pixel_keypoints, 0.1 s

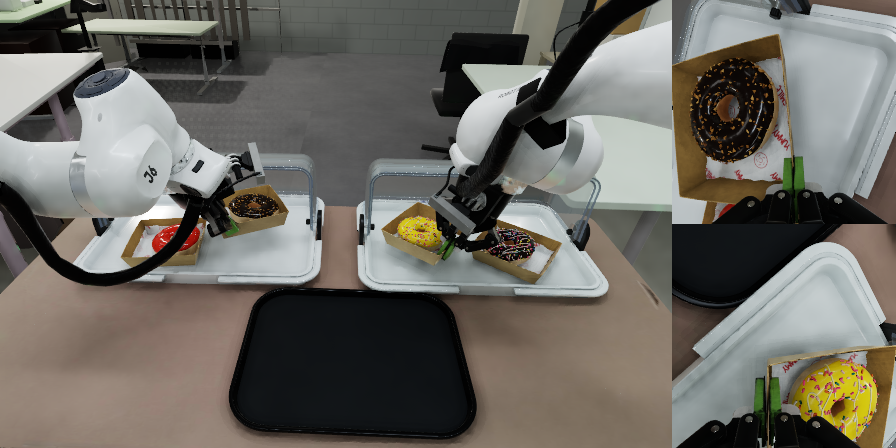R 204 49 777, -34 74 58, -71 -61 36, 3. L -198 7 782, 23 51 83, 36 75 -56, 3. Camera 546, 1 -82 -57

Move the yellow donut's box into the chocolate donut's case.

R647461493616542495608533492 L362451500396511502393501498
